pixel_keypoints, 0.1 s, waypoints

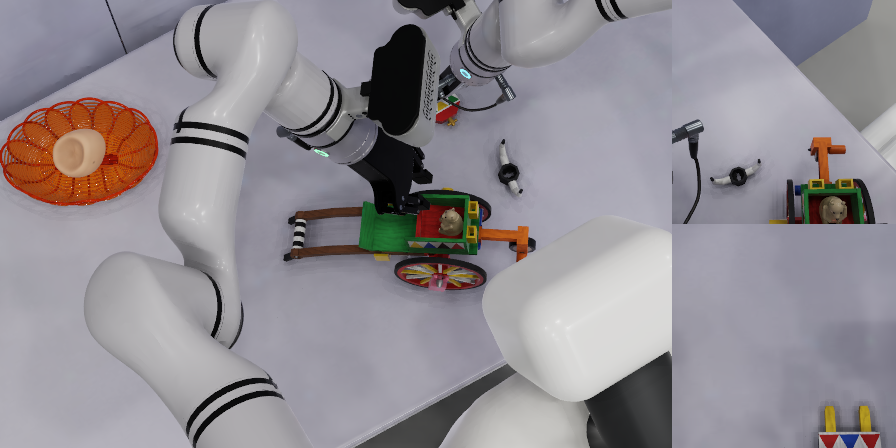R 128 -159 1278, -15 11 98, 85 -50 18, 62. L 84 -34 1072, 51 33 80, -12 94 -31, 23. Camera 1205, 0 -33 -94

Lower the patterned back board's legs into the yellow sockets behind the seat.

R635266502579330501638279502 L525382500581483500585417501
